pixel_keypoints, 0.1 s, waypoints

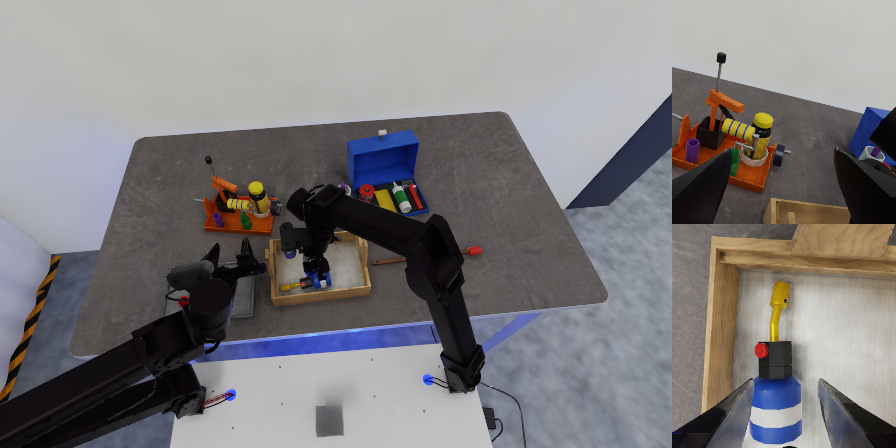R -69 108 885, -26 66 71, -21 -75 62, 42. L -212 45 713, -1 -72 69, 95 -22 -21, 65. Camera 881, -1 -55 -83

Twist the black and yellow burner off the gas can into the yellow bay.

R483523499475586493470553500 L384608498416525498377539500
